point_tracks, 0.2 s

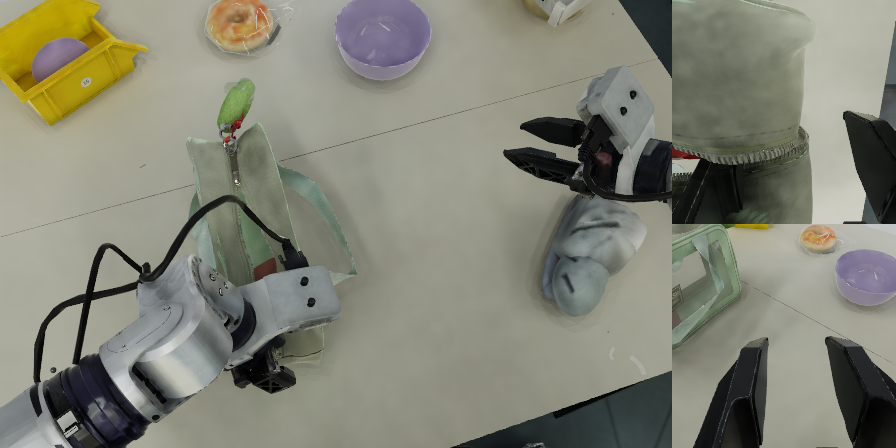R 180 -78 585, -75 -28 60, 57 -74 37, 33. L -55 128 587, 32 43 84, 31 79 -53, 47. Camera 695, 0 -43 -90
0: (657.9, 171.5, 0.514)
1: (511.3, 162.2, 0.575)
2: (536.6, 123.9, 0.595)
10: (217.3, 318.9, 0.486)
11: (287.6, 389.7, 0.569)
12: (269.3, 326.1, 0.605)

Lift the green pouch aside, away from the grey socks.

0: (657.9, 171.5, 0.514)
1: (511.5, 162.0, 0.576)
2: (536.4, 124.1, 0.595)
10: (219.0, 317.0, 0.485)
11: (292.3, 397.1, 0.563)
12: (269.3, 315.5, 0.608)
